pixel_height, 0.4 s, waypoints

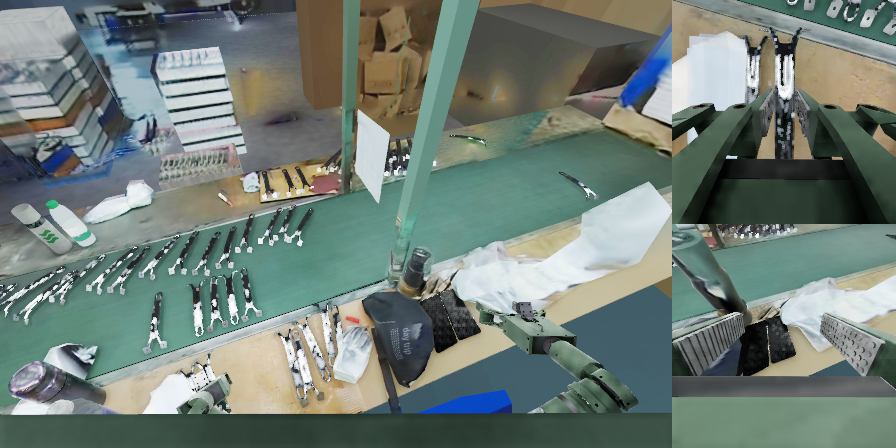R 426 723 378, 1 66 75, 100 0 -2, 85. L -332 870 216, -28 89 35, 79 0 61, 26. Base. Camera 938, 0 73 68, 100 0 0

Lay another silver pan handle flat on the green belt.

R495305215500500500500 L197358085500510499474 B500500500
